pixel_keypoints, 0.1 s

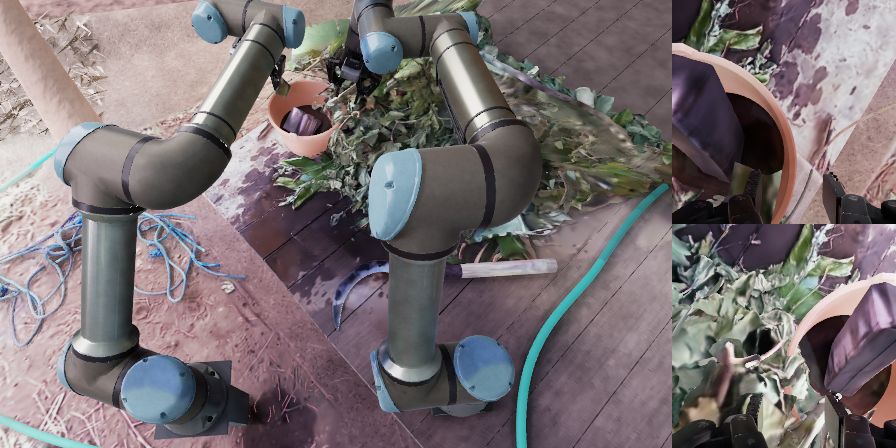R 30 -337 1070, -17 41 89, -94 -34 -2, 46. L -189 -389 1120, 8 49 87, -95 -23 22, 46. Camera 1031, -1 -47 -88

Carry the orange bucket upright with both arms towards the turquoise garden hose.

R518276539518331535499319535 L425254535424304533448310532
